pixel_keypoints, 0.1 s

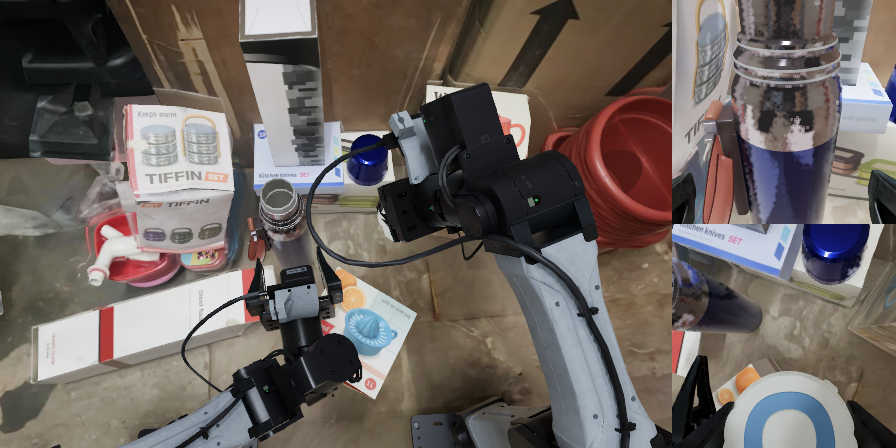R 84 -26 597, -31 -1 95, 90 -32 29, 53. L -69 56 685, -20 -87 46, 98 -19 7, 87. Camera 870, 0 -35 -94

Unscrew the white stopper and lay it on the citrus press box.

R618480530556499537597489522 L435682463472562491396571494
